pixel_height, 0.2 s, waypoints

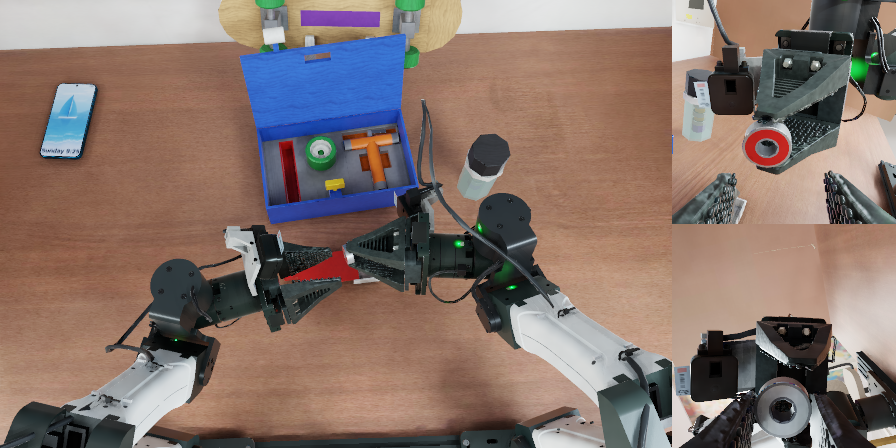R 19 689 231, -99 9 7, 7 97 -24, 25. L -22 694 212, 96 1 28, 28 -27 -92, 44. Camera 891, -1 93 37, 100 1 0

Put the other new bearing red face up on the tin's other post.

R357253202500500500475 L332260203501498500501
